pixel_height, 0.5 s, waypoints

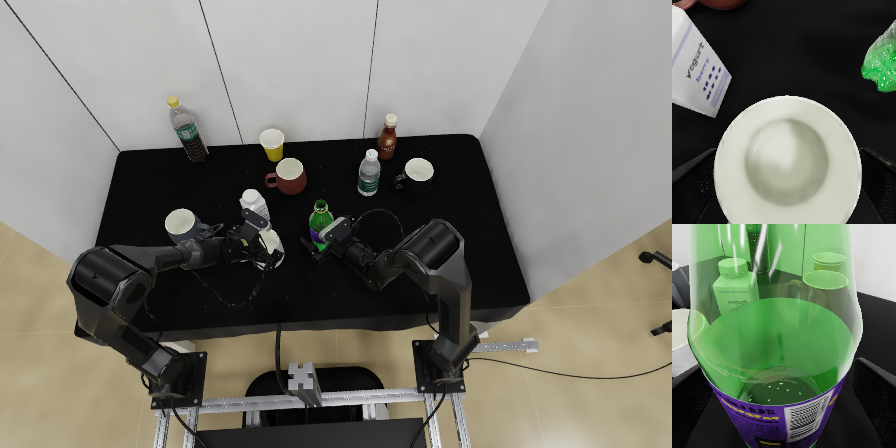R -31 867 454, -65 32 69, 73 0 68, 100. L -182 907 421, 29 85 44, 84 0 -54, 100. Camera 977, 1 88 48, 100 -1 0

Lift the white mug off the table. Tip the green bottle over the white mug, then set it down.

R335237142501500500501 L252245132500501501501
